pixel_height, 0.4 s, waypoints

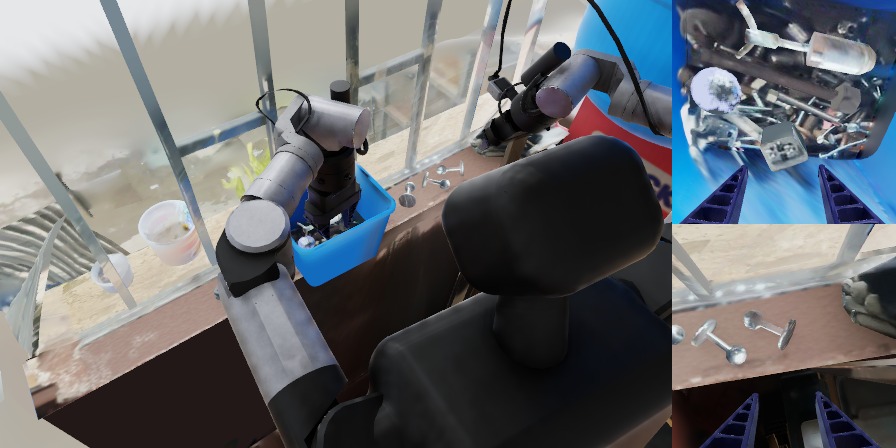R 356 731 825, -23 85 47, 90 1 43, 39. L 1 761 596, 3 100 1, 73 -2 68, 50. Camera 884, 0 78 63, 100 0 0

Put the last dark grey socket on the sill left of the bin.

R490145153500500500501 L336241089500499498501
